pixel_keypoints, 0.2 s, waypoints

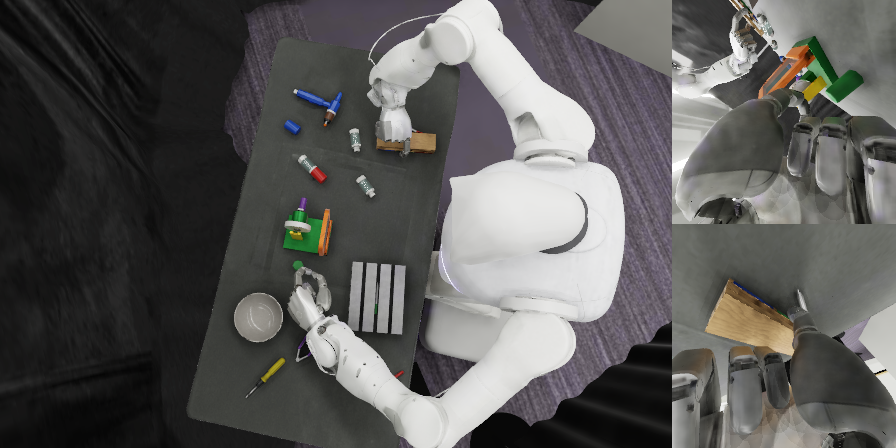R 192 -257 1466, 1 21 98, 6 -98 21, 66, tips -59 -52 201, -58 -130 199, -28 -72 101, -7 -73 95, 13 -82 86. L -66 128 1320, 14 -73 66, -99 -16 3, 0, tips -40 86 186, -42 91 187, -26 75 101, -7 77 96, 12 80 85. Camera 1402, 0 -21 -98

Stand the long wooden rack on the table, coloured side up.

R567351500562385503563364497t504490499i504510499 L468625500473569500480570500t500500500i500500500
